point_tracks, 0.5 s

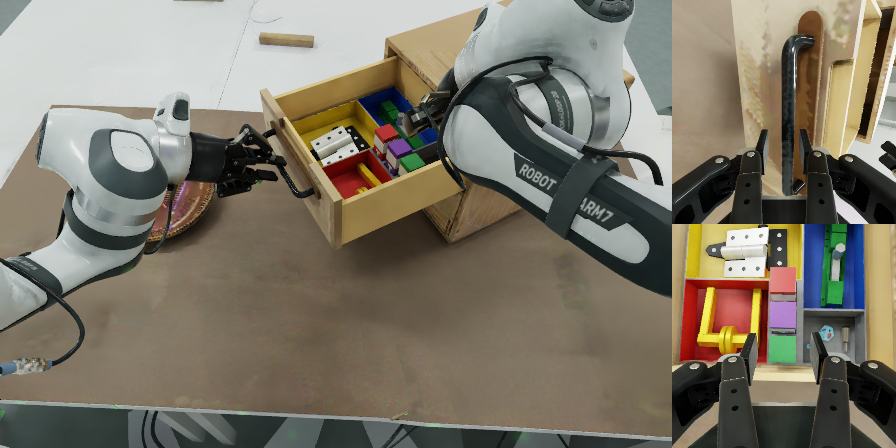R 139 -157 716, -26 13 96, 87 -39 29, 44. L -106 -97 781, 73 3 68, 51 -69 -51, 31. Camera 862, 0 -57 -82
0: (463.6, 94.5, 0.602)
1: (406.9, 131.8, 0.707)
2: (439.6, 118.8, 0.726)
10: (211.1, 159.4, 0.699)
11: (281.3, 157.1, 0.768)
12: (268.4, 179.4, 0.794)

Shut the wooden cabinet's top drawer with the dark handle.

0: (472.2, 74.8, 0.576)
1: (412.8, 116.6, 0.682)
2: (447.0, 104.3, 0.700)
10: (217.2, 156.3, 0.705)
11: (284.8, 154.6, 0.777)
12: (273.1, 174.2, 0.801)
